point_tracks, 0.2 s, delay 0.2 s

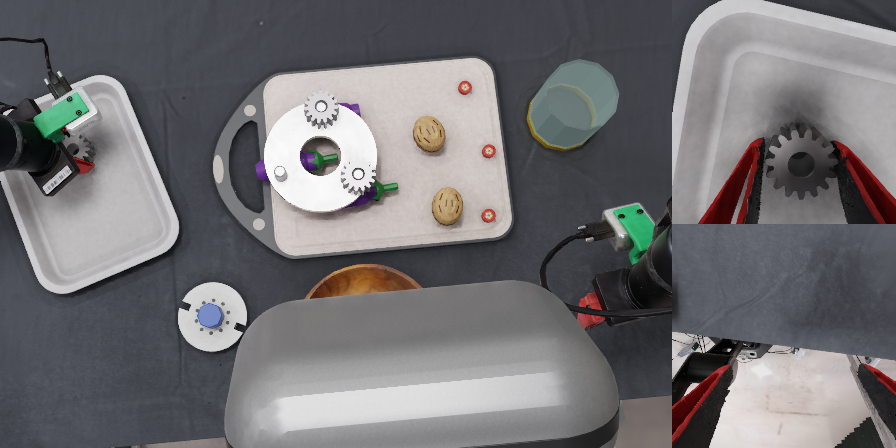R 310 95 880, 2 37 93, 97 -23 8, 91. L -329 -91 1050, 28 -2 96, 58 80 -15, 45. Camera 1038, 0 -17 -99
0: (671.1, 278.3, 0.768)
1: (580.7, 326.9, 0.875)
2: (680.2, 301.5, 0.884)
10: (12.0, 145.1, 0.935)
11: (88.1, 172.0, 1.045)
12: (60.8, 131.2, 1.055)

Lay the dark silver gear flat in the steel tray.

10: (10.2, 142.5, 0.932)
11: (88.6, 172.6, 1.042)
12: (57.3, 125.9, 1.053)
